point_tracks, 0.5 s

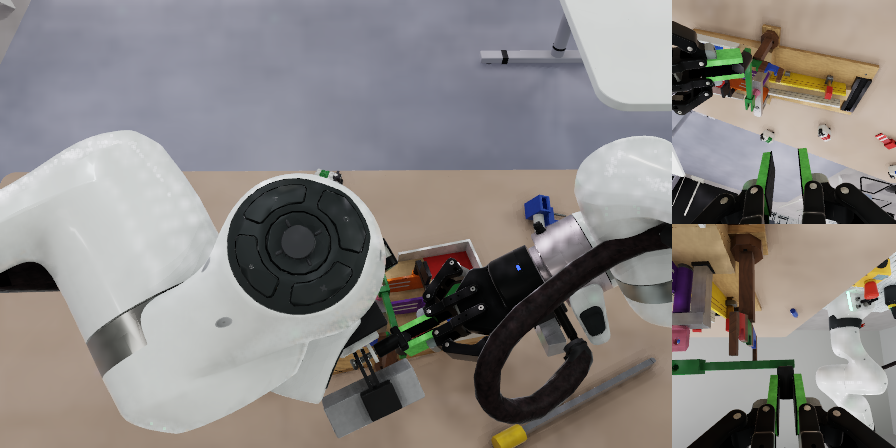R 88 131 749, -84 47 27, 23 75 -62, 16. L -7 70 657, 2 18 98, -87 48 -7, 27. Camera 836, 0 -62 -79
0: (507.3, 291.7, 0.717)
1: (408.0, 324.9, 0.760)
2: (417.3, 351.5, 0.738)
10: (324.1, 282.9, 0.539)
11: (308.7, 304.6, 0.656)
12: (349.0, 282.0, 0.659)

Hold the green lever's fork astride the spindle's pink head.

0: (505.5, 293.6, 0.721)
1: (408.8, 331.8, 0.760)
2: (413.9, 346.8, 0.747)
10: (342.9, 297.7, 0.529)
11: (333.1, 291.9, 0.650)
12: (378.8, 300.0, 0.644)
